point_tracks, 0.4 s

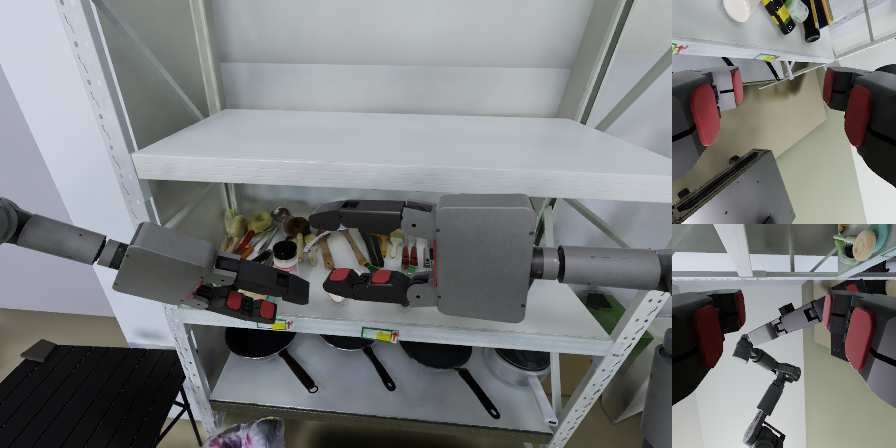R -12 43 528, -92 -2 39, 16 89 42, 106. L -102 158 636, 81 37 47, 59 -45 -67, 106. Base. Camera 623, 1 -87 -50
0: (401.2, 254.2, 0.481)
1: (321.7, 215.6, 0.502)
2: (334.6, 281.4, 0.554)
10: (226.3, 286.8, 0.580)
11: (301.0, 293.9, 0.593)
12: (270.2, 311.7, 0.678)
base: (0.000, 0.000, 0.000)

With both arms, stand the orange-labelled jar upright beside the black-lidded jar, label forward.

0: (401.1, 254.1, 0.481)
1: (321.6, 215.6, 0.502)
2: (334.6, 281.4, 0.554)
10: (230.1, 287.1, 0.589)
11: (303.5, 295.1, 0.604)
12: (272.2, 310.6, 0.690)
